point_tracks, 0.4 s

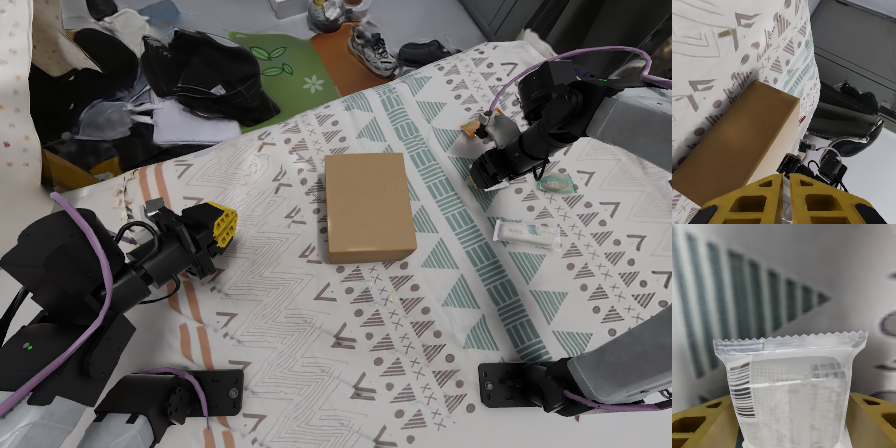R 332 -105 587, -1 20 98, 92 -37 9, 52. L -165 -13 420, 55 -54 64, -1 -77 -64, 3. Camera 551, 1 -29 -96
0: (530.7, 148.3, 0.469)
1: (476.2, 180.9, 0.583)
2: (505.5, 168.8, 0.590)
10: (152.6, 265.5, 0.344)
11: (226.6, 209.4, 0.413)
12: (230.6, 221.4, 0.428)

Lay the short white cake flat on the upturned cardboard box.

0: (545.5, 109.9, 0.371)
1: (475.9, 154.3, 0.487)
2: (511.8, 143.8, 0.492)
10: (152.6, 265.6, 0.344)
11: (226.5, 209.3, 0.413)
12: (230.6, 221.4, 0.428)
